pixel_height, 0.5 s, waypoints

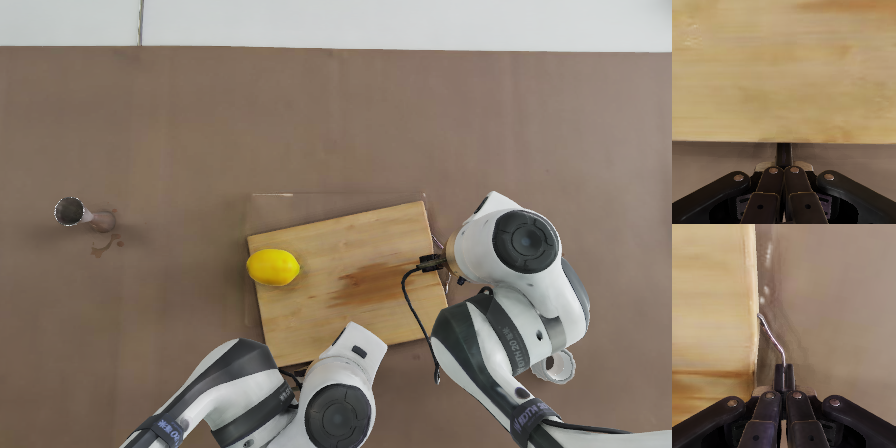R 213 824 54, 1 100 1, 98 -1 19, 3. L 7 838 -130, -1 100 0, 98 1 18, 0. Camera 856, 2 99 14, 100 -2 0

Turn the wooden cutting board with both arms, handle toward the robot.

R453294054500534502497 L313348024500533500499
